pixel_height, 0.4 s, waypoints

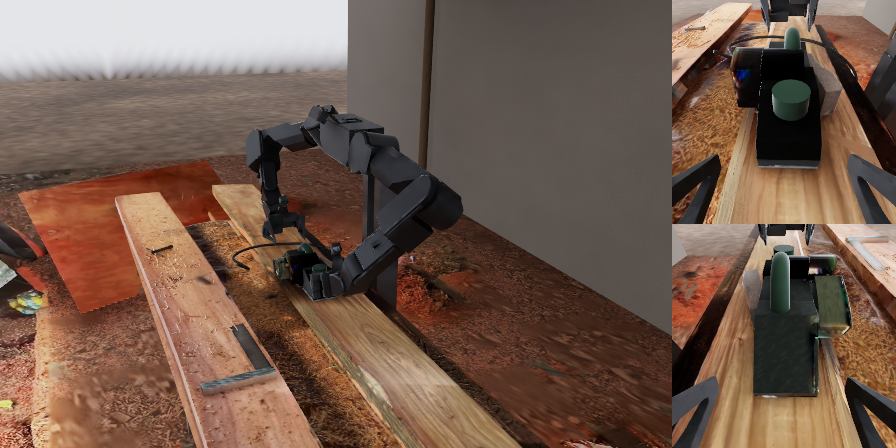R -155 737 1884, 36 40 -84, -92 1 -39, 99. L -21 734 1550, -37 36 86, 91 -1 40, 98. Base. Camera 898, 0 34 94, 100 0 0

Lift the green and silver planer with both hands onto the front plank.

R289237164499500500501 L328280165501501500502
